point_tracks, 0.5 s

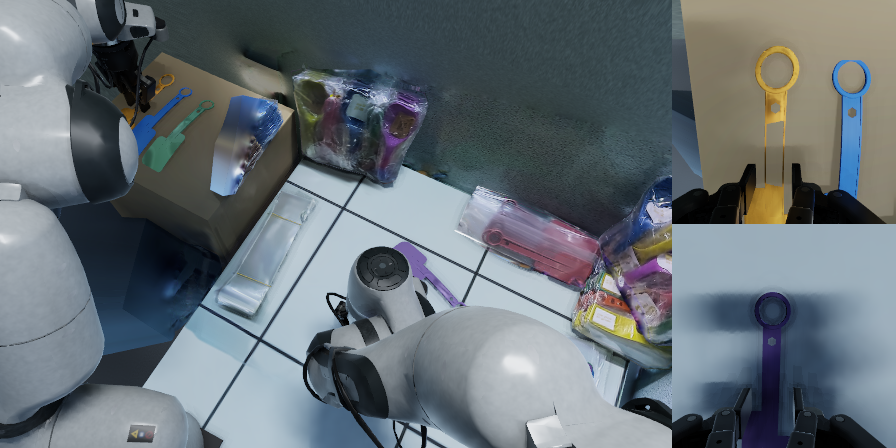R 60 221 941, 0 47 88, 85 47 -25, 39. L -424 -259 1038, -3 53 85, 87 44 -24, 34. Camera 954, 0 -47 -88
0: (370.6, 320.1, 0.835)
1: (353.9, 330.3, 0.948)
2: (379.9, 346.2, 0.934)
10: (118.3, 57.1, 0.936)
11: (147.6, 107.9, 1.031)
12: (128.2, 98.3, 1.044)

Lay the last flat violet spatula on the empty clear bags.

0: (369.1, 320.6, 0.856)
1: (353.1, 330.5, 0.969)
2: (377.9, 346.6, 0.954)
10: (118.5, 57.1, 0.936)
11: (147.8, 107.8, 1.031)
12: (128.5, 98.3, 1.044)
